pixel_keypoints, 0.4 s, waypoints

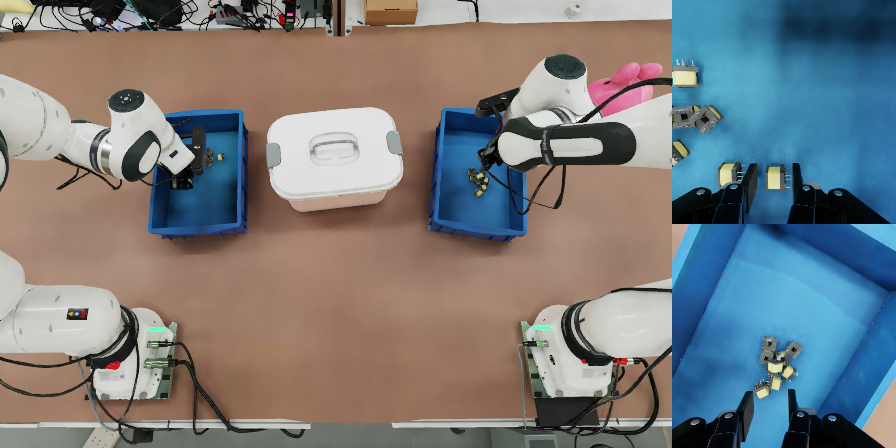R 404 -156 1034, 1 35 94, 93 -34 12, 33. L -413 -123 1123, 1 35 94, 6 93 -35, 34. Camera 1040, -1 -35 -94

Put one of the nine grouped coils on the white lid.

R665384546642424542656415541 L325381429343429438344406436
